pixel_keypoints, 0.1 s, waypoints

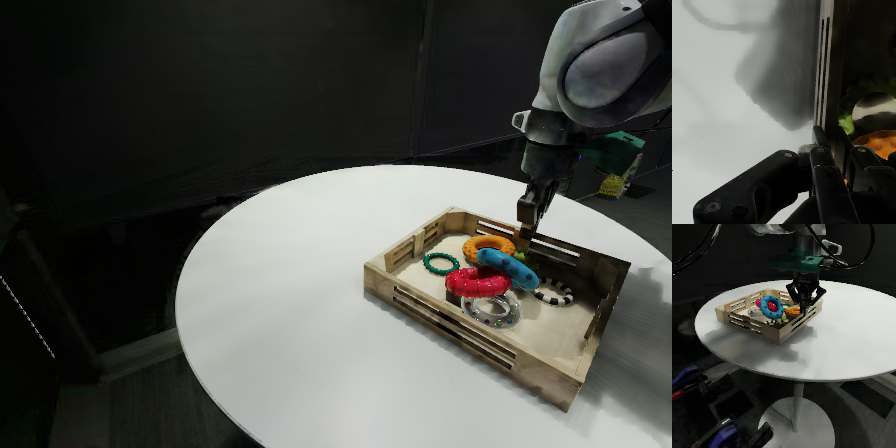R 350 14 588, 4 87 50, -72 37 -59, 10. Camera 369, -4 -87 -49

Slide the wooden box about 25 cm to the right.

R732396553715484542712490553
